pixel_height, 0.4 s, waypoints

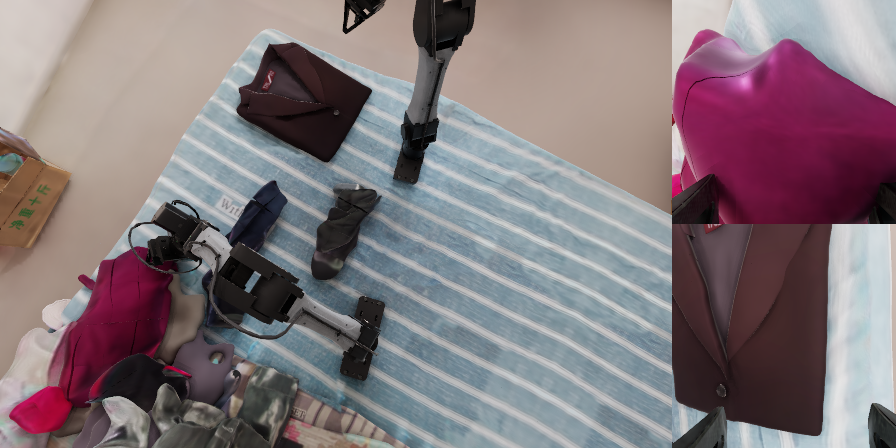R 45 706 700, -49 86 -18, 46 42 78, 69. L -467 849 85, -76 57 -31, 53 82 20, 72. Camera 1073, 0 98 21, 100 0 0

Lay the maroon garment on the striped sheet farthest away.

R353023367500500500501 L159261210501502497484
